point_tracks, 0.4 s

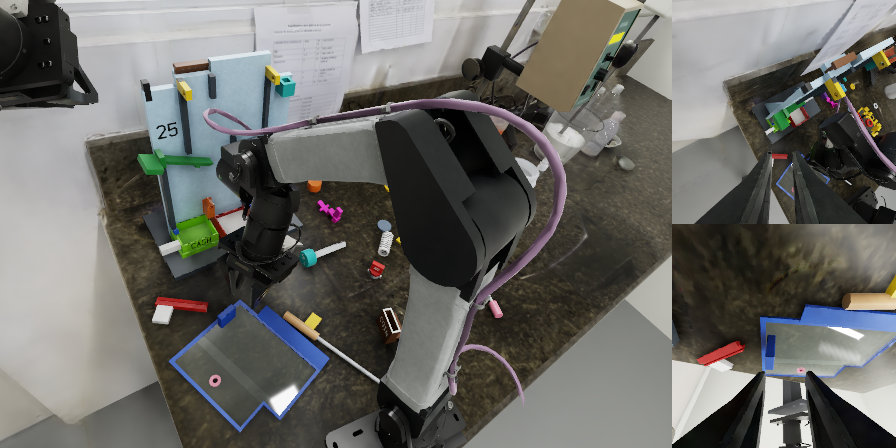R -138 108 583, -34 82 47, 85 48 -21, 33. L -267 -133 392, 4 7 100, 99 -13 -3, 17. Camera 597, 20 -64 -74
0: (265.5, 231.1, 0.527)
1: (232.1, 285.6, 0.589)
2: (259.7, 303.3, 0.577)
10: (-43.6, 25.5, 0.272)
11: (94.2, 92.2, 0.391)
12: (59.6, 97.3, 0.393)

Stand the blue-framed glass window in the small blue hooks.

0: (258.5, 232.5, 0.526)
1: (223.4, 282.4, 0.591)
2: (247.5, 303.2, 0.577)
10: (-43.7, 25.5, 0.272)
11: (93.9, 92.2, 0.391)
12: (59.9, 97.2, 0.393)
